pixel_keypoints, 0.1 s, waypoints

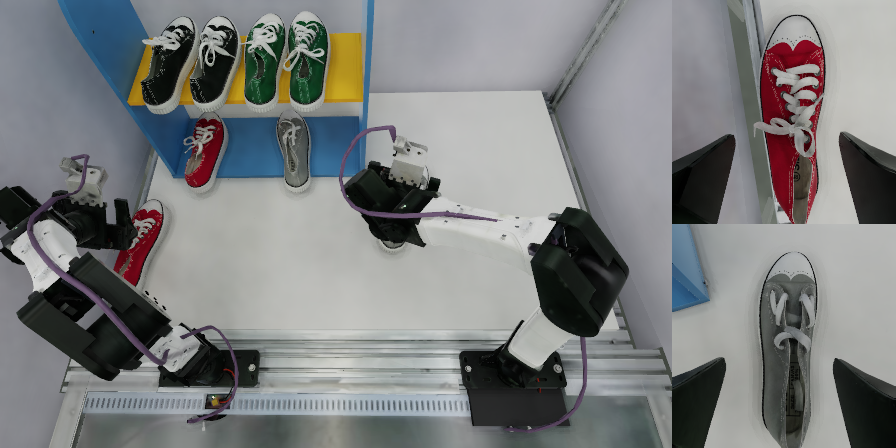R 140 -65 849, 31 -51 80, 94 29 -18, 86. L -472 8 826, 4 -30 95, 99 13 0, 84. Camera 859, -3 -47 -88

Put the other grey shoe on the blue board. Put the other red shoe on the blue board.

R555500502544447500591467497 L239536499305511498253501501
